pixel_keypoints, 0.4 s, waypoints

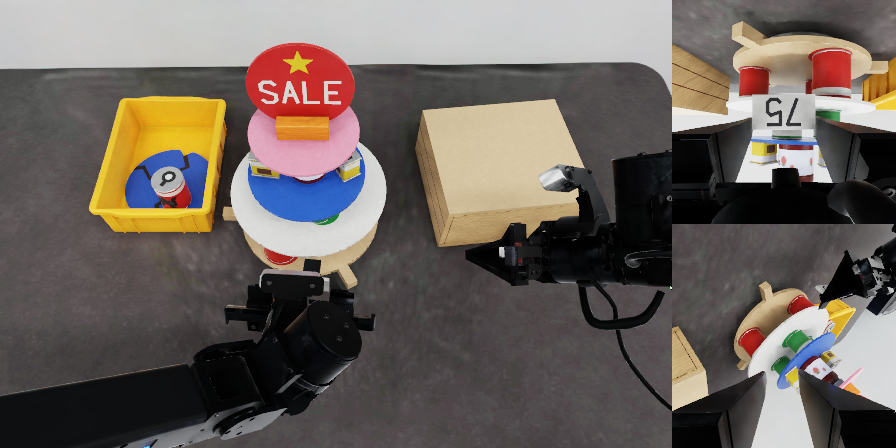R 161 36 585, -70 5 72, -72 -5 -69, 24. L -34 72 664, 10 -49 87, -99 -7 8, 49. Camera 734, -1 -51 -86

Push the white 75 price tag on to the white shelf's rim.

R788588465698557495669565507 L463666541459567525480567533
